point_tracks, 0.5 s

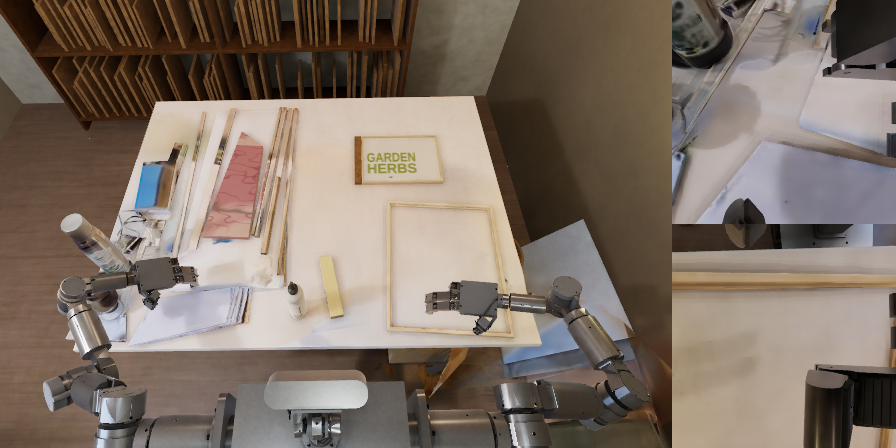R 385 283 1276, 3 57 82, 75 53 -40, 124, tips -62 -30 152, -103 -170 146, -80 -192 142, -6 -90 64. L -564 221 1356, -39 60 70, 54 -47 70, 124, tips -62 50 146, -93 190 127, -71 215 121, -11 105 33. Camera 1335, -1 -54 -84
0: (468.5, 298.4, 1.177)
1: (439.9, 300.7, 1.304)
2: (479.9, 329.3, 1.247)
3: (-0.062, -0.030, 0.152)
4: (-0.103, -0.170, 0.146)
5: (-0.080, -0.192, 0.142)
6: (-0.006, -0.090, 0.064)
10: (169.8, 271.6, 1.273)
11: (183.4, 278.4, 1.407)
12: (147.3, 303.7, 1.306)
13: (-0.062, 0.050, 0.146)
14: (-0.093, 0.190, 0.127)
15: (-0.071, 0.215, 0.121)
16: (-0.011, 0.105, 0.033)

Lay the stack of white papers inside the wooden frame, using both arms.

0: (468.3, 296.8, 1.174)
1: (439.5, 299.2, 1.301)
2: (479.7, 327.7, 1.244)
4: (-0.103, -0.169, 0.146)
5: (-0.079, -0.192, 0.142)
10: (170.0, 272.6, 1.274)
11: (183.5, 278.7, 1.409)
12: (147.8, 304.4, 1.309)
13: (-0.061, 0.049, 0.146)
15: (-0.072, 0.215, 0.121)
16: (-0.011, 0.105, 0.032)
